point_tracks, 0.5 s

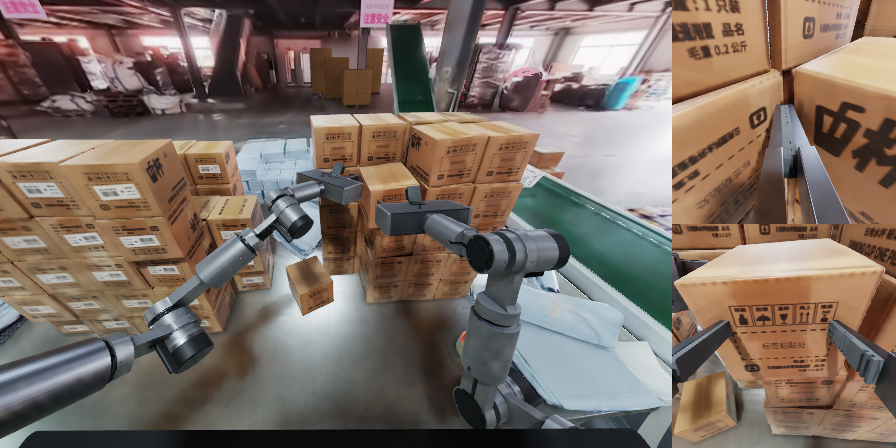R 150 -55 577, -12 -30 95, 99 -7 10, 76. L 60 -142 698, 59 -31 74, 80 35 -49, 0. Base. Head 0 36. Camera 754, 0 -81 -58
0: (417.1, 214.7, 0.463)
1: (377.0, 203.6, 0.572)
2: (413.8, 201.2, 0.582)
10: (331.7, 184.5, 0.609)
11: (358.3, 178.3, 0.693)
12: (352.8, 176.7, 0.703)
base: (0.000, 0.000, 0.000)
head: (0.000, 0.628)

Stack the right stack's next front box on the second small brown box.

0: (412.3, 215.7, 0.460)
1: (372.4, 204.5, 0.568)
2: (409.4, 202.0, 0.578)
10: (326.8, 185.5, 0.603)
11: (353.8, 178.8, 0.688)
12: (348.3, 177.2, 0.698)
base: (0.000, 0.000, -0.001)
